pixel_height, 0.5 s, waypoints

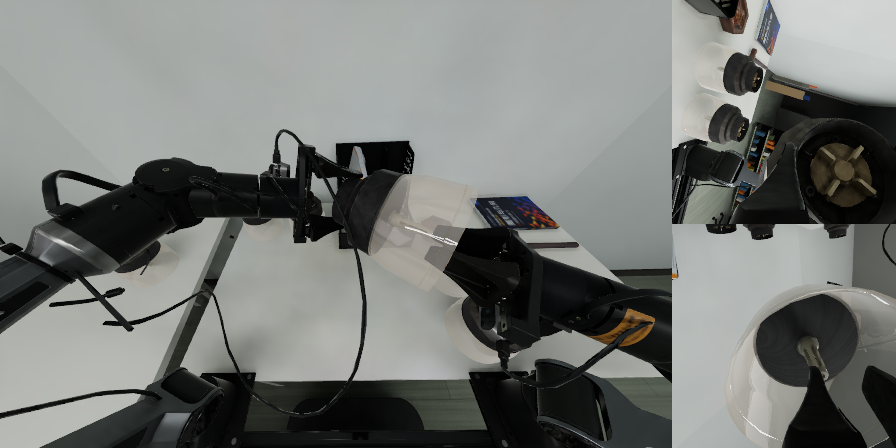R 119 189 135, -86 -2 52, -51 -12 -85, 35. L 12 190 230, 94 26 23, 19 -94 30, 73. Camera 539, -2 73 68, 100 3 0

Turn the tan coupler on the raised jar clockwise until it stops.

R438244349500503498465 L352208346498507500484
